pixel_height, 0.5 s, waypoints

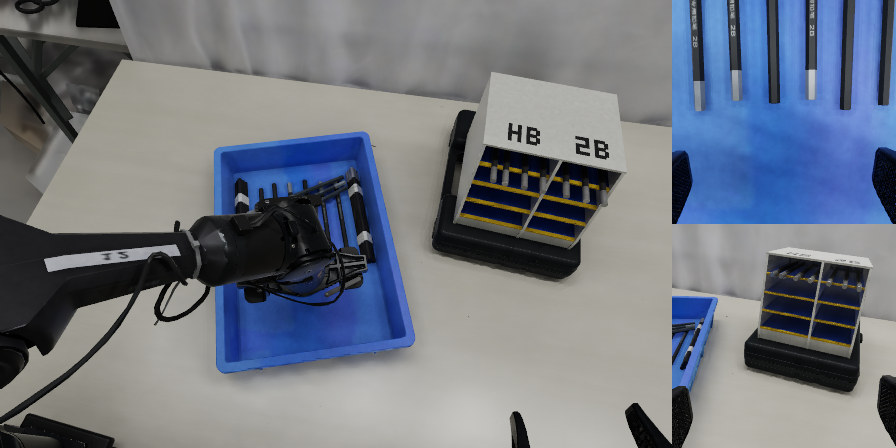R 225 455 40, -3 21 98, 99 -12 5, 100. L -45 592 239, -3 98 19, 99 0 15, 100. Camera 654, 0 87 49, 100 0 0

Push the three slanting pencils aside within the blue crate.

L307285044501500500500
